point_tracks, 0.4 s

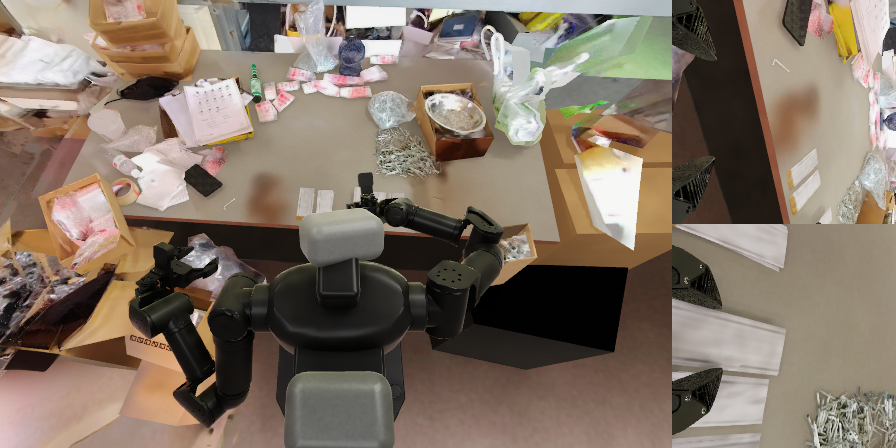R 96 -74 1385, -6 -15 99, 99 -10 4, 60. L -427 92 1183, 34 -40 85, 92 33 -21, 92. Camera 1231, -1 -46 -89
0: (364.9, 208.4, 1.267)
1: (350.4, 206.0, 1.383)
2: (370.9, 203.9, 1.387)
10: (182.0, 270.4, 1.081)
11: (222.0, 257.7, 1.171)
12: (193.4, 245.9, 1.195)

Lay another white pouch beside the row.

0: (364.3, 210.9, 1.283)
1: (350.5, 208.3, 1.399)
2: (369.9, 206.3, 1.403)
